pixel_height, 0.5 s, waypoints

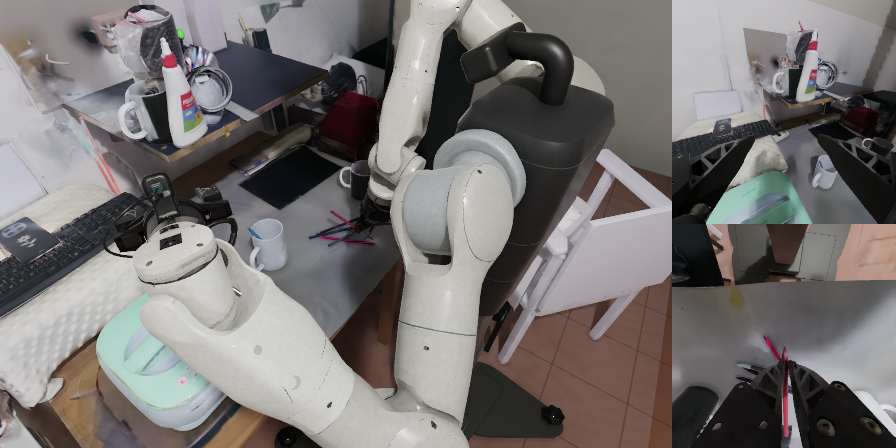R 64 686 704, -19 97 16, -62 1 -79, 6. L -259 374 450, -42 28 86, 89 -2 45, 82. Camera 752, -1 68 73, 100 2 0

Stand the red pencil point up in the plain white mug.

R365225094500499501494
